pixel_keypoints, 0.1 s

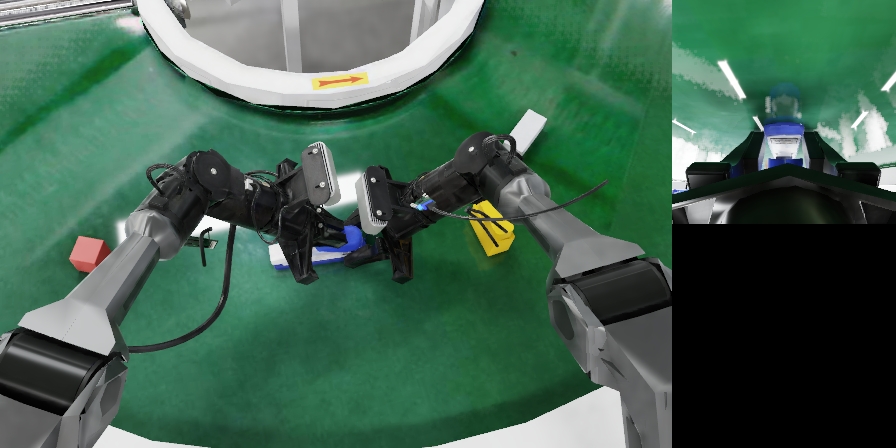R 22 26 910, -71 43 56, 15 87 -47, 34. L -2 11 868, 66 24 71, -17 -87 46, 5. Camera 829, 0 -47 -88

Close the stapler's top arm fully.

R588467501518517493520537510 L433482510499508508502529510
